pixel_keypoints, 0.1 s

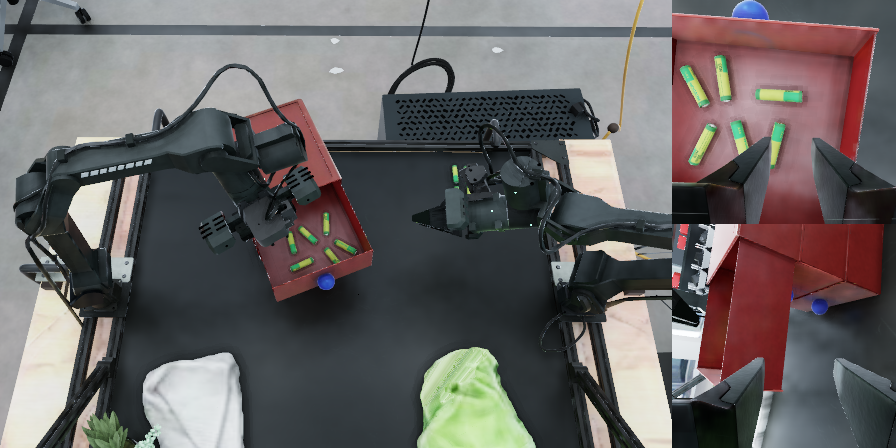R 150 -6 929, -92 8 39, 40 12 91, 38. L -97 18 878, 28 59 76, -87 50 -7, 22. Camera 1037, -1 -42 -91

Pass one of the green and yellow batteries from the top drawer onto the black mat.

R654482501580489506588497500 L418450500434523506453508505
